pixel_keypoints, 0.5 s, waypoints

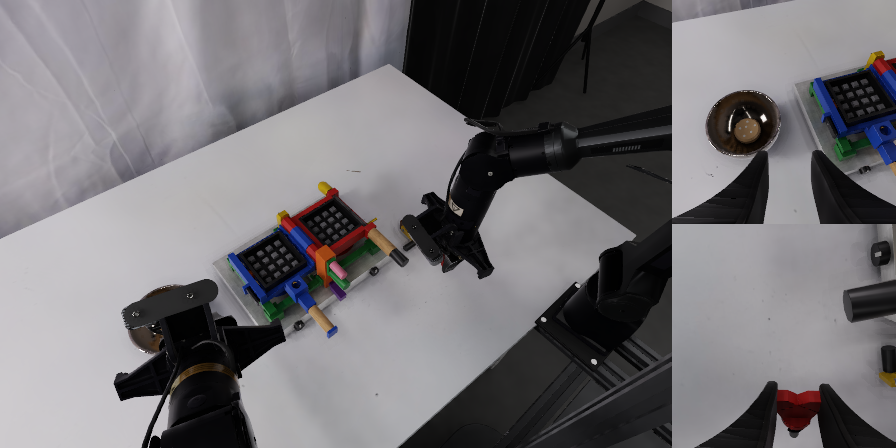R 181 58 727, -5 64 77, -42 -72 56, 25. L -154 120 500, -30 -18 94, 93 -28 25, 26. Camera 697, 0 -61 -79

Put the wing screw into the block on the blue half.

R604514393547595372541566365 L370735500386646499350664501
